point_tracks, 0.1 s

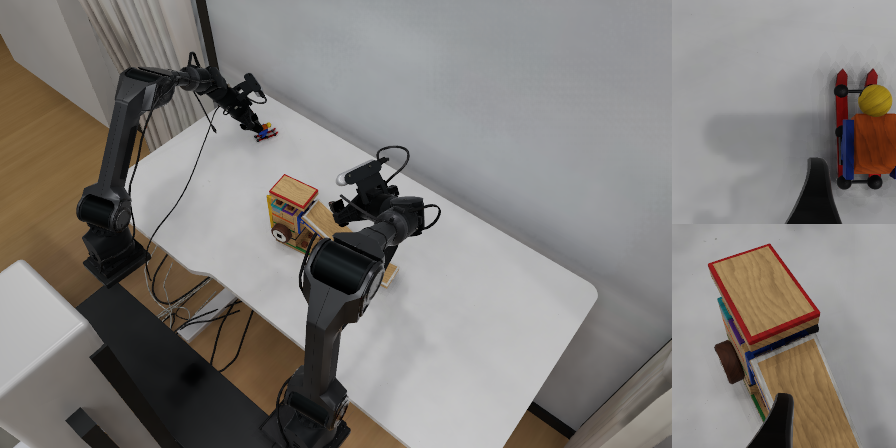R 30 -53 1198, -44 -18 88, 84 -42 33, 77. L -232 -291 1635, 44 34 83, 48 70 -53, 53. Camera 1182, 0 -61 -79
0: (379.0, 207.5, 1.092)
1: (330.6, 208.0, 1.182)
2: (369.1, 189.3, 1.214)
10: (230.2, 100.6, 1.535)
11: (260.3, 130.1, 1.615)
12: (250.0, 114.6, 1.654)

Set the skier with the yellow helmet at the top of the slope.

0: (379.1, 207.5, 1.092)
1: (330.5, 208.1, 1.182)
2: (369.2, 189.2, 1.214)
10: (234.9, 104.7, 1.553)
11: (264.2, 133.7, 1.634)
12: (254.5, 119.1, 1.672)
